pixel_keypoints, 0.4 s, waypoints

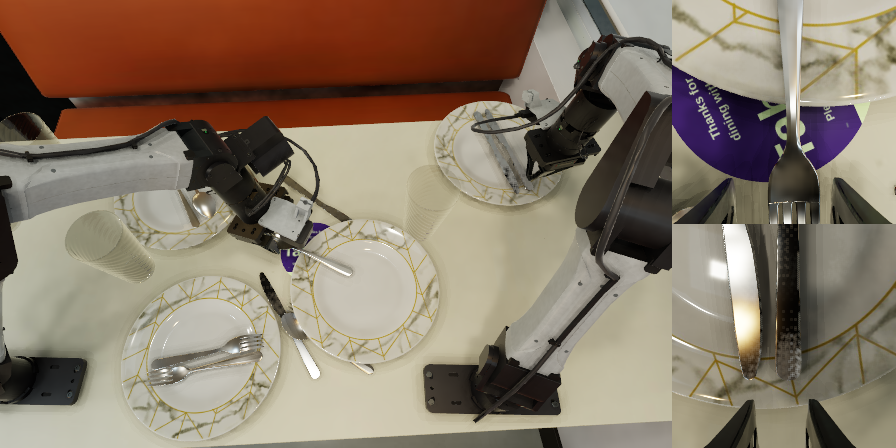R 363 -94 727, -2 44 90, 97 -21 13, 26. L -99 23 720, 34 53 78, -41 83 -38, 48. Camera 688, -2 -44 -90

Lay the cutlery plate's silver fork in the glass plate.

R745342467693411476720402475 L410468510434547510450504508
